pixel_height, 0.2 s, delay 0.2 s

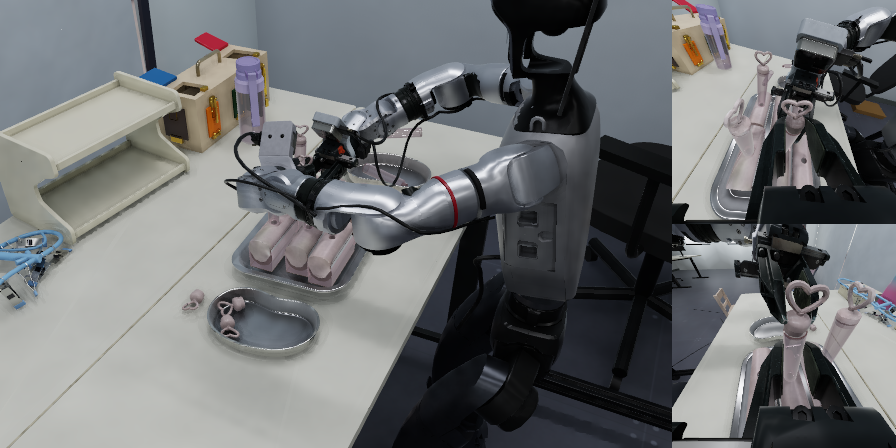R -43 596 928, -50 20 -84, -86 2 52, 20. L -48 559 920, 33 35 88, 94 -19 -28, 20. Camera 735, 0 58 81, 100 0 0

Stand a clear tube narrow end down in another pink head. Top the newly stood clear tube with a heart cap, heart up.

R308189139500500500488 L305175169512500508489
